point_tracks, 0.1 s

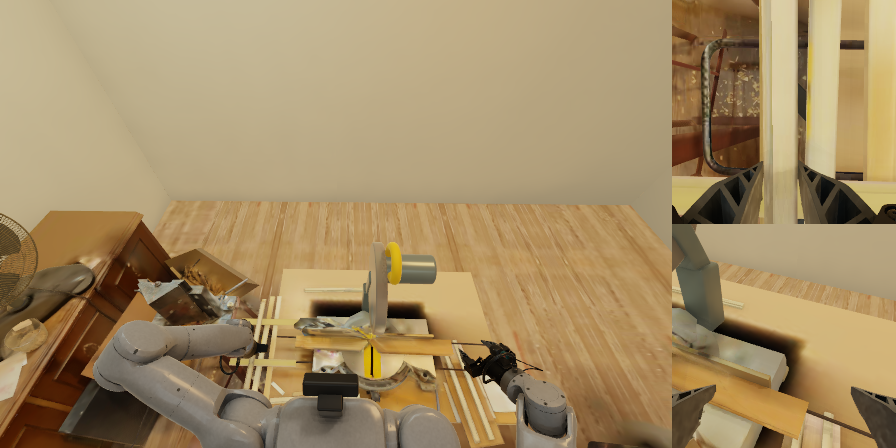R 421 379 908, -22 -18 96, 95 -25 17, 78. L -313 489 1102, -4 55 83, 100 4 2, 19. Camera 1239, -2 -66 -75
0: (501.7, 372.5, 0.793)
1: (458.2, 351.9, 0.900)
2: (486.0, 341.7, 0.917)
10: (245.8, 347.8, 1.002)
11: (257.7, 354.5, 1.102)
12: (247.4, 354.2, 1.101)

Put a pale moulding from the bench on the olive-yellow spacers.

10: (246.1, 348.0, 1.004)
11: (255.4, 354.4, 1.105)
12: (250.1, 354.3, 1.104)
